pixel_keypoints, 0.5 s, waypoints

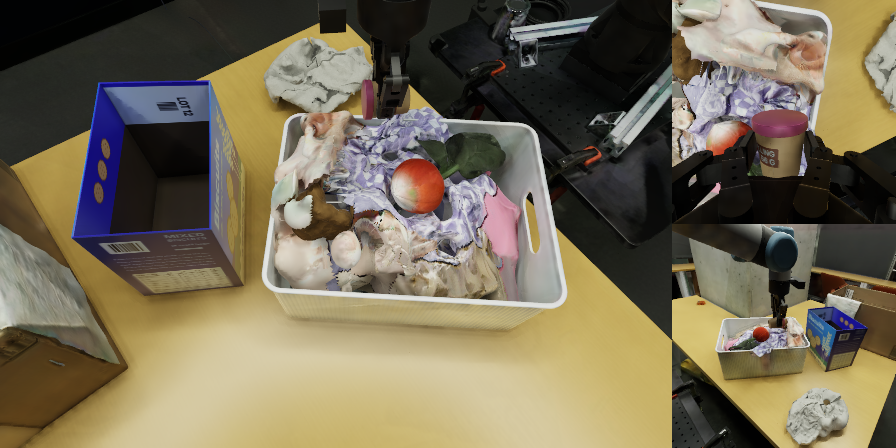R 60 -169 556, 1 45 89, -7 -89 45, 43. Camera 686, -1 -45 -89

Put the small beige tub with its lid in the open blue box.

R377189364393339404393317374
